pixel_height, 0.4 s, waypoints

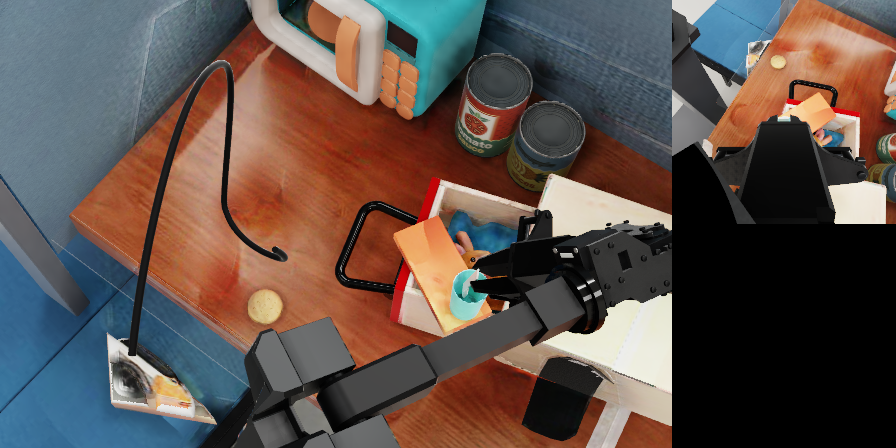R 128 708 269, -62 76 20, 17 -12 98, 8. Camera 915, 0 91 41, 100 0 0

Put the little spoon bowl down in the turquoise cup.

R492285191499500499493
